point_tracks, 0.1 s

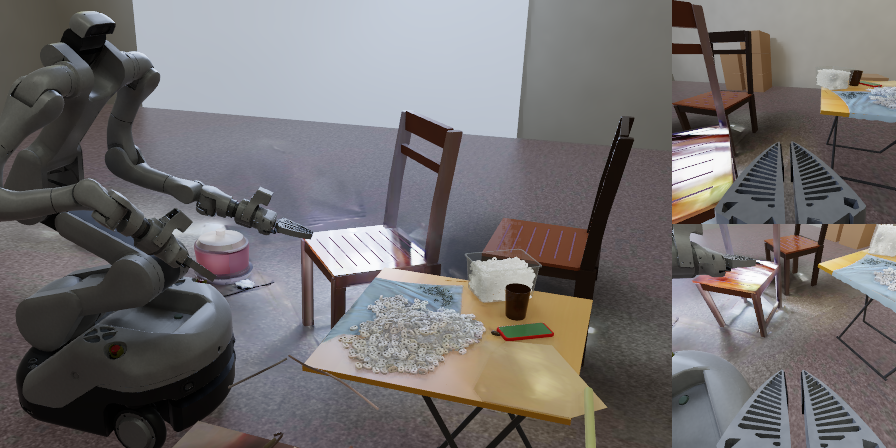R -348 139 1919, 58 52 63, 58 28 -77, 19. L -89 33 2252, 94 33 2, -10 34 -93, 11. Base. Camera 854, 0 -94 -34
0: (176.9, 253.1, 1.843)
1: (205.4, 272.5, 1.934)
2: (211.8, 277.3, 1.903)
10: (272.8, 222.1, 2.249)
11: (307.6, 236.1, 2.237)
12: (308.8, 232.7, 2.266)
base: (0.000, 0.000, 0.000)

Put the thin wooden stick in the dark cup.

0: (176.9, 253.1, 1.844)
1: (205.4, 272.5, 1.934)
2: (211.9, 277.4, 1.903)
10: (272.8, 222.1, 2.249)
11: (307.6, 236.2, 2.237)
12: (308.9, 232.7, 2.267)
base: (0.010, -0.002, -0.001)
